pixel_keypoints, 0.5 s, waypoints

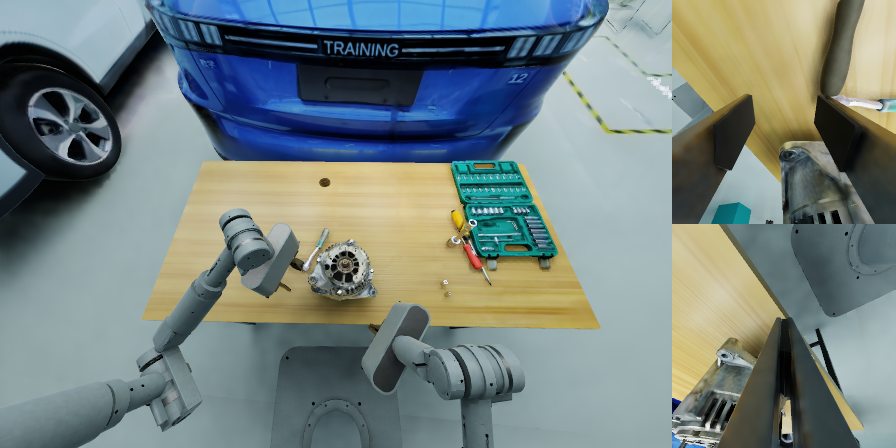R 97 262 566, -11 27 96, -58 77 -28, 0. L -128 150 647, 13 50 86, 41 -81 41, 56. Base. Head 0 63. Camera 710, 0 -45 -89

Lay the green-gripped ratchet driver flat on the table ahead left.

R555673500541652500537663500 L431510482455520489440559483 B500500500 E500499
